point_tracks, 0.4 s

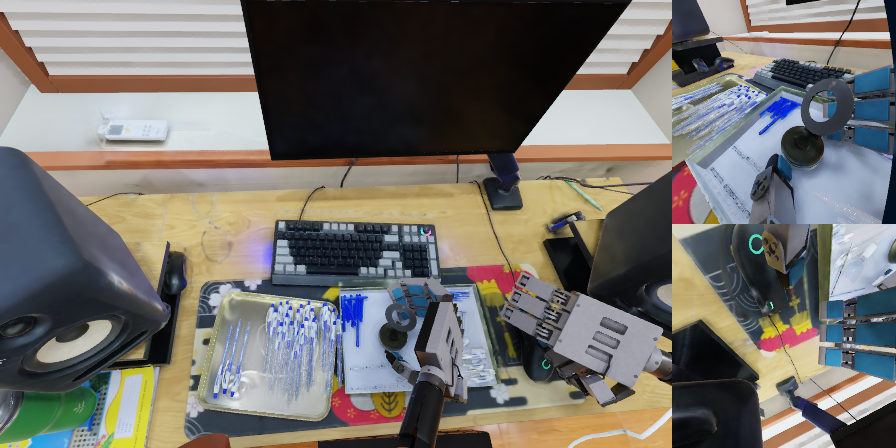R 386 202 638, 17 7 98, 52 84 -15, 42, tips -99 -61 139, -103 -117 138, -77 -133 135, -50 -149 131. L 124 231 666, -76 9 65, 25 -87 42, 66, tips -101 57 140, -114 138 143, -86 154 141, -56 165 136. Camera 722, 5 -49 -87
0: (565.3, 345.0, 0.520)
1: (523.6, 312.9, 0.643)
2: (542.8, 340.9, 0.634)
3: (-0.099, -0.061, 0.139)
4: (-0.103, -0.117, 0.138)
5: (-0.077, -0.133, 0.135)
6: (-0.050, -0.149, 0.131)
10: (454.7, 346.1, 0.588)
11: (400.1, 316.2, 0.684)
12: (392.6, 359.2, 0.648)
13: (-0.101, 0.057, 0.140)
14: (-0.114, 0.138, 0.143)
15: (-0.086, 0.154, 0.141)
16: (-0.056, 0.165, 0.136)

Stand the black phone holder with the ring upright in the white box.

0: (565.3, 345.1, 0.521)
1: (523.4, 312.7, 0.643)
2: (542.9, 341.2, 0.634)
4: (-0.103, -0.116, 0.138)
5: (-0.076, -0.132, 0.134)
6: (-0.050, -0.148, 0.131)
10: (461.9, 347.6, 0.568)
11: (405.4, 311.7, 0.668)
12: (396.2, 366.8, 0.623)
13: (-0.101, 0.054, 0.142)
14: (-0.121, 0.150, 0.144)
15: (-0.093, 0.166, 0.143)
16: (-0.062, 0.177, 0.139)
